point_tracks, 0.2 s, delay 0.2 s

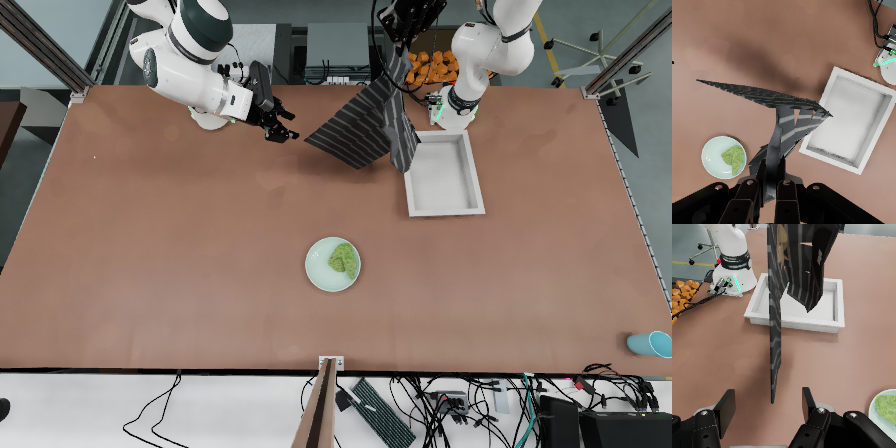R -119 -273 807, 68 8 73, 22 93 -30, 63. L 137 -360 587, 0 32 95, 92 -37 12, 12. Camera 1055, -1 -33 -95
0: (255.7, 111.1, 0.720)
1: (291.1, 114.7, 0.820)
2: (296.1, 139.0, 0.794)
10: (418.9, -17.8, 0.473)
11: (409.8, 45.4, 0.589)
12: (395.9, 50.0, 0.585)

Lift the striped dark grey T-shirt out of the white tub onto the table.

0: (257.3, 112.8, 0.721)
1: (291.8, 117.7, 0.823)
2: (296.8, 141.5, 0.797)
10: (419.9, -19.3, 0.474)
11: (408.7, 45.3, 0.588)
12: (399.9, 48.2, 0.586)
